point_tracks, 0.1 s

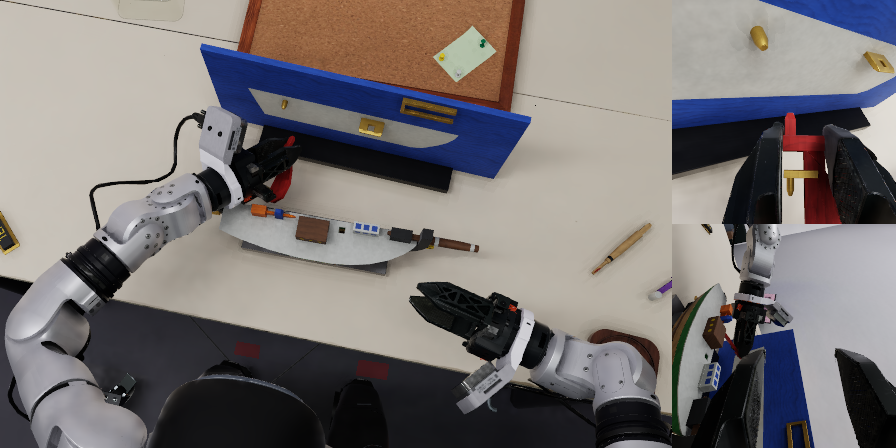R 92 76 747, -91 -40 6, 11 -38 -92, 41. L -61 -97 906, 73 -47 50, 68 40 -62, 21. Camera 940, 0 -26 -96
0: (530.5, 343.7, 0.740)
1: (417.9, 304.7, 0.775)
2: (430.9, 288.1, 0.719)
10: (211.1, 190.3, 0.847)
11: (298.6, 153.5, 0.893)
12: (278.0, 142.7, 0.919)

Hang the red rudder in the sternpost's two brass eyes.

0: (524.3, 323.4, 0.743)
1: (409.2, 296.0, 0.775)
2: (415.2, 297.4, 0.715)
10: (234.6, 195.0, 0.825)
11: (324.8, 145.9, 0.840)
12: (317.0, 138.9, 0.854)
